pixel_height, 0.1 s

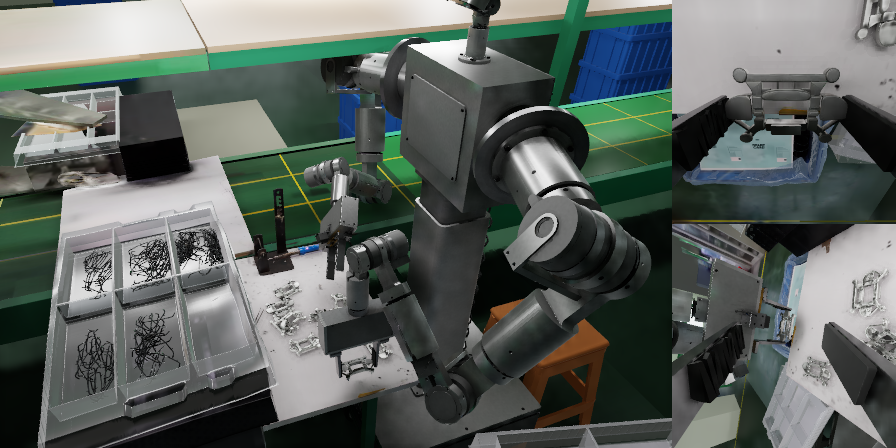R -2 789 953, -6 49 -87, -35 81 48, 57. L 48 917 767, 2 100 -5, 94 0 34, 79. Camera 985, 0 56 83, 100 0 0

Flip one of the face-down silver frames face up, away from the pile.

R335270196500500500501 L357367063500500500489
